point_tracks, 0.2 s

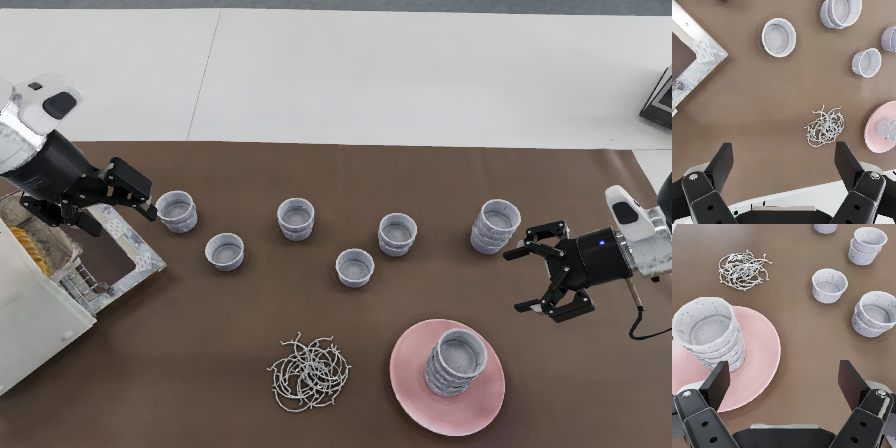R 278 94 690, -76 35 55, 3 -82 57, 88. L -291 1 601, 31 51 80, 95 -24 -21, 88. Camera 792, 2 -56 -83
0: (590.5, 259.6, 0.625)
1: (516.6, 314.3, 0.660)
2: (503.0, 253.4, 0.721)
10: (56.4, 172.4, 0.505)
11: (160.9, 215.5, 0.589)
12: (95.3, 233.7, 0.612)

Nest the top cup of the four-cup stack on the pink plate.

0: (600.4, 238.2, 0.644)
1: (531.2, 295.7, 0.677)
2: (514.0, 238.7, 0.741)
10: (56.2, 172.1, 0.505)
11: (160.7, 215.3, 0.589)
12: (95.1, 233.5, 0.612)
